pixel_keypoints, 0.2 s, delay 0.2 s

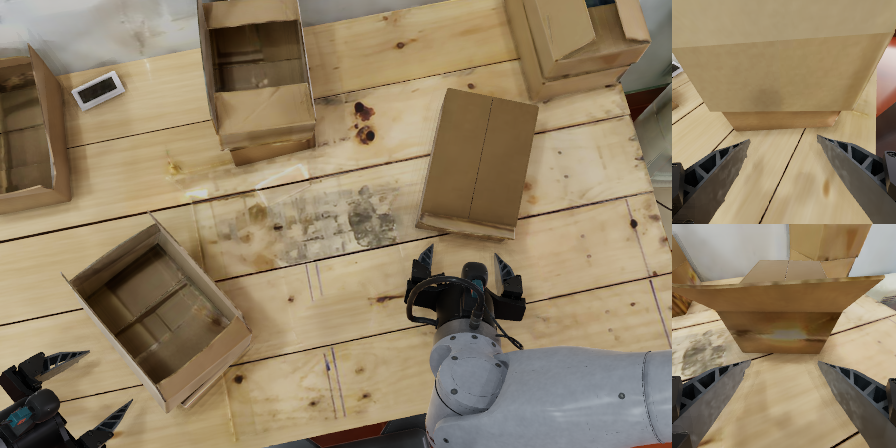R 163 40 1063, 12 -61 79, 99 16 -3, 78. L -282 192 1009, 54 -36 76, 70 70 -17, 78. Camera 1071, 0 -24 -97

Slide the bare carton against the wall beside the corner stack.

R628635503589529503668548502 L187819500295781500243693500
